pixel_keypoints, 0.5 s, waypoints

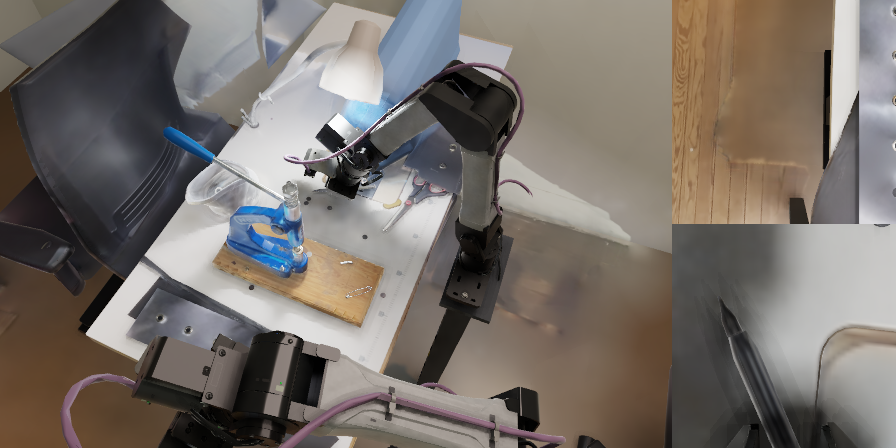R -1 -86 1213, -30 26 92, 31 -88 35, 20. L -162 222 638, -45 34 82, 37 -77 52, 90. Camera 977, 0 -55 -83

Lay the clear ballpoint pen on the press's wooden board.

R518420501499456502503439499 L396762500
